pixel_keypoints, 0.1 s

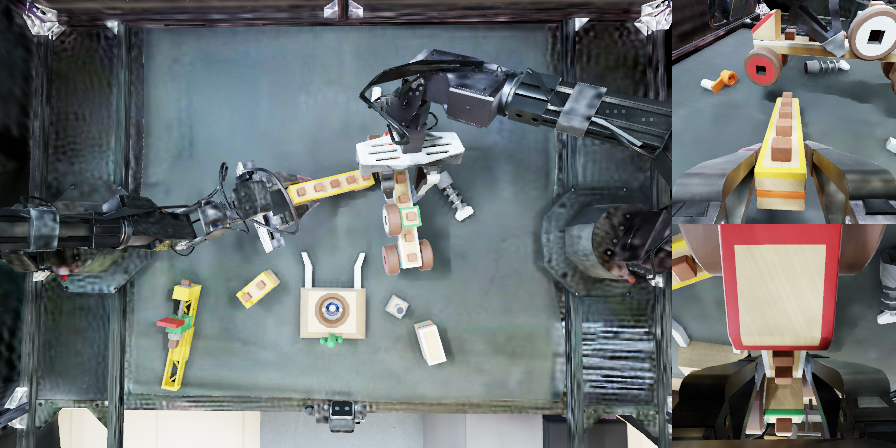R 109 -48 592, 3 60 80, 99 -12 5, 31. L -47 -56 638, 87 -30 38, 35 94 -5, 31. Camera 700, -2 -4 -100

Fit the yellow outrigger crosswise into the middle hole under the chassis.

R546336481529435475542432478 L408482500475460501472445499
